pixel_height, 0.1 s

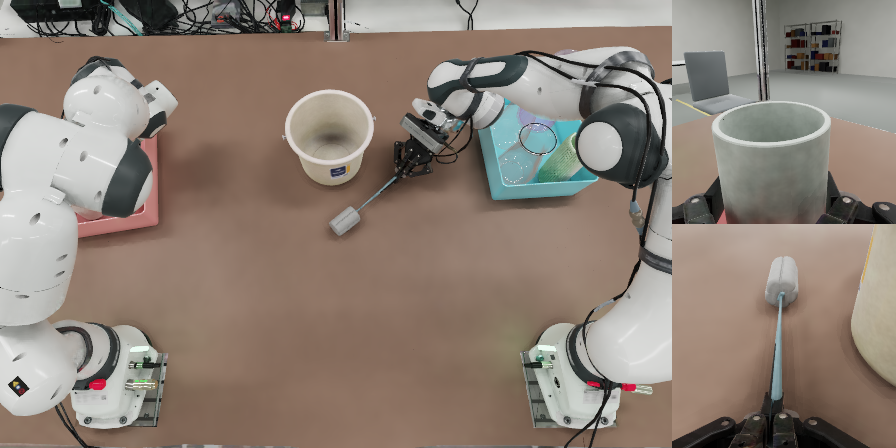R 141 1035 523, -55 66 -50, -67 0 74, 2. L -694 913 443, -75 21 -63, -65 1 76, 74. Camera 1057, -2 94 35, 100 2 0

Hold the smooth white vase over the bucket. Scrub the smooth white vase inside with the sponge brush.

R398175043500499499499 L057178188500499500460
